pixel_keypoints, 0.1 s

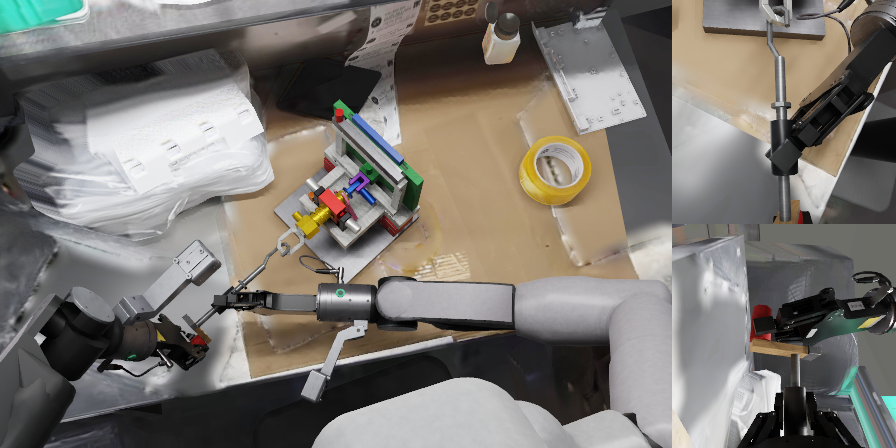R -165 115 1001, -100 -4 1, 0 -29 -96, 20. L -211 179 1012, 32 22 92, 67 63 -39, 20. Camera 1099, 0 -30 -95

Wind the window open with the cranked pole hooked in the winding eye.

R472619501392617492390613511 L304652504354668508346654500
